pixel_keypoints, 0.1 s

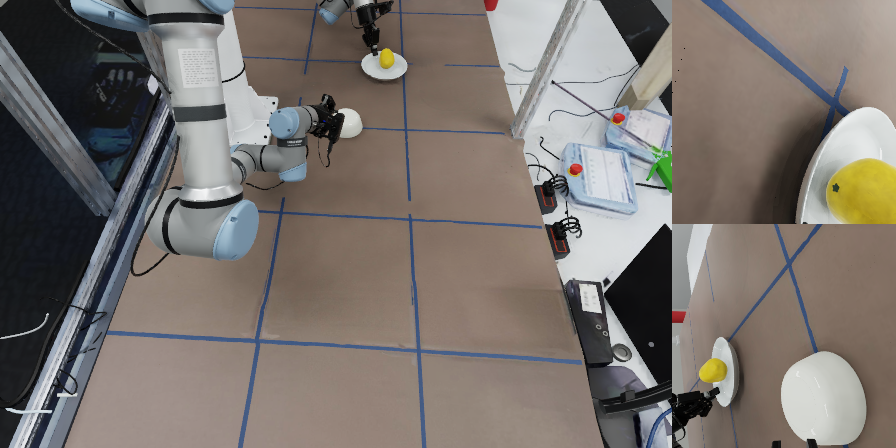R -8 -352 1306, 41 -30 86, -25 87 43, 21. L 159 -702 1662, 25 92 29, 29 21 -93, 4. Camera 986, -1 -57 -82

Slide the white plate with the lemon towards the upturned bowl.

R481334486499323489497338486 L528201496534247498532248492
